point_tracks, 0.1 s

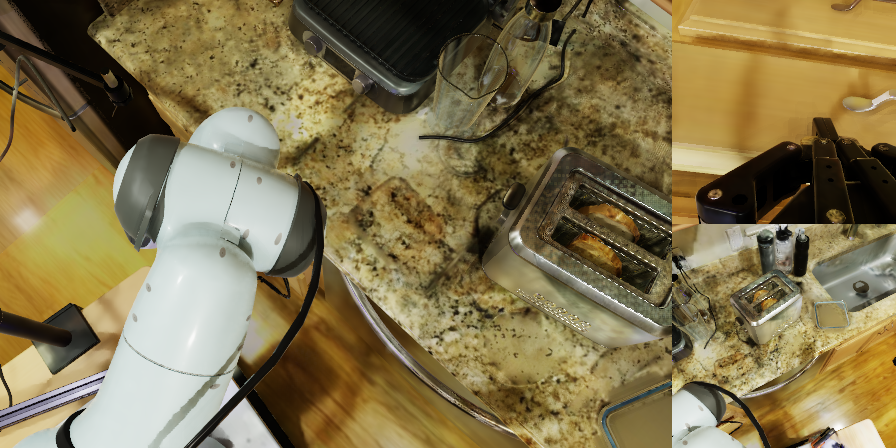R -187 -50 1315, 38 -16 91, -79 -57 23, 1. Camera 1018, 0 -28 -96
0: (213.9, 207.5, 1.205)
1: (249.6, 202.6, 1.313)
2: (242.1, 197.1, 1.317)

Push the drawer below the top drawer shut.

0: (197.0, 203.9, 1.127)
1: (238.1, 213.8, 1.236)
2: (214.6, 197.0, 1.249)
